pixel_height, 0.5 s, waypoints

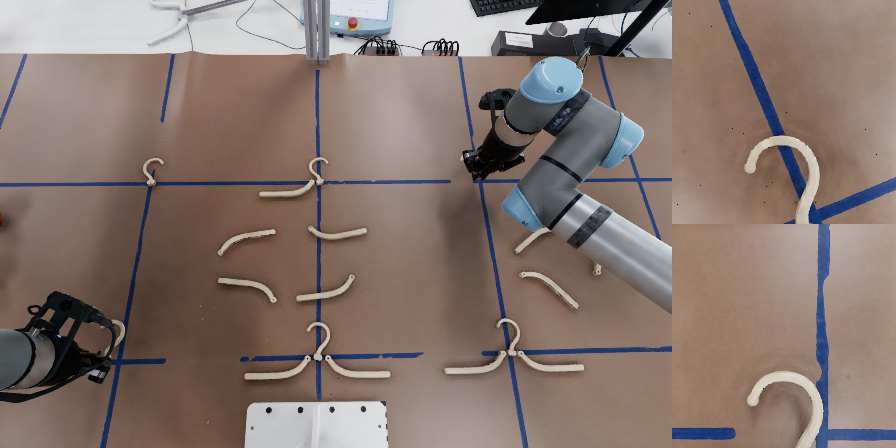R 352 749 413, 0 100 -1, 100 0 3, 17. L -428 747 6, 0 100 0, 93 0 -37, 17. Camera 798, 2 93 36, 100 -2 0

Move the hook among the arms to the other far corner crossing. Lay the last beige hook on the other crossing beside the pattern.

R483174046500522500483 L100362048500489500483
